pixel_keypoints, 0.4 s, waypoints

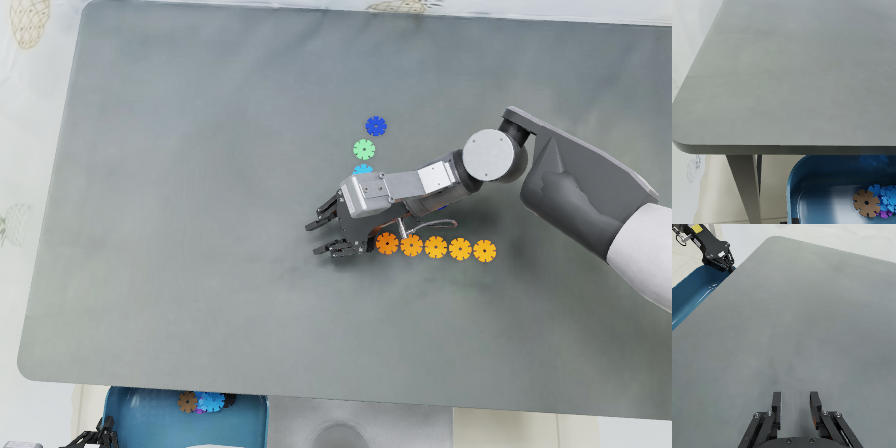R -21 17 823, -81 37 46, -31 -93 21, 26. L -331 288 872, 9 -55 83, 100 3 -9, 3. Camera 854, -1 -25 -97

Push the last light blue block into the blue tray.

R612397544537452548532410547 L234887500278799500266797500
